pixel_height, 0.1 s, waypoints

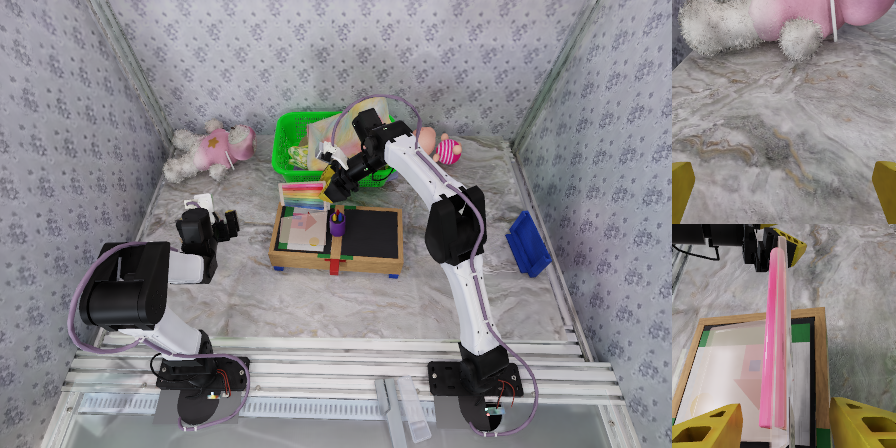R -41 698 572, -81 57 -15, -1 24 97, 41. L -349 799 564, -22 43 87, 97 4 22, 93. Camera 869, -1 83 56, 100 1 0

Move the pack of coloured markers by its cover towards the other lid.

R317186183506502501499 L210217070
